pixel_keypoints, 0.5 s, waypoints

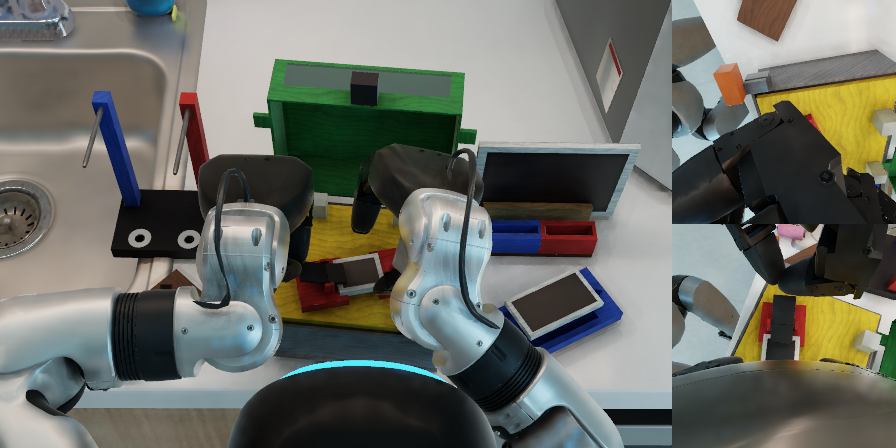R 29 24 800, -52 61 60, -26 -78 56, 55, tips -43 49 122, -43 112 117, -61 44 48. L -38 33 778, 30 65 70, 30 -76 58, 0, tips 35 86 117, 35 91 113, 60 45 48. Camera 757, -2 -59 -81

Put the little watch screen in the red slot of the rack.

R618411503544598502520499498t500499500i500500500 L407404501465538503458568503t500500500i500500500
